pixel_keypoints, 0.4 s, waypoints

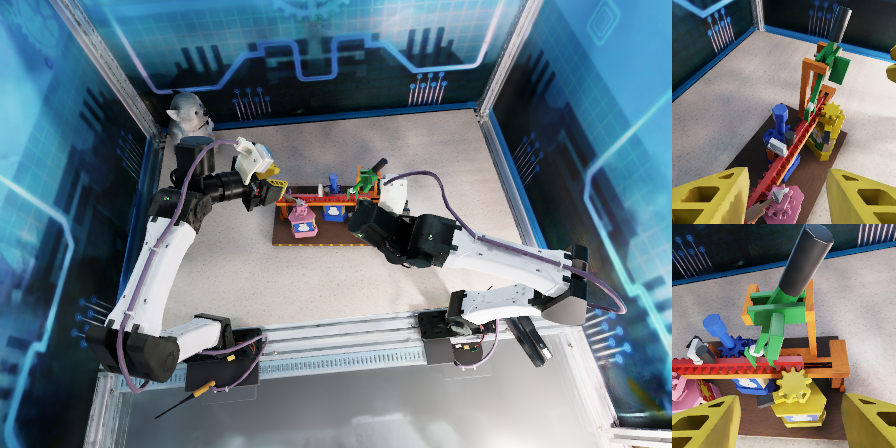R 94 -49 819, -12 -53 84, 99 0 14, 49. L -126 -100 792, 79 -22 58, 51 76 -41, 37. Camera 982, -2 -47 -89

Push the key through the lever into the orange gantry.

R537514532511467522540463517 L390445500450448498436417502
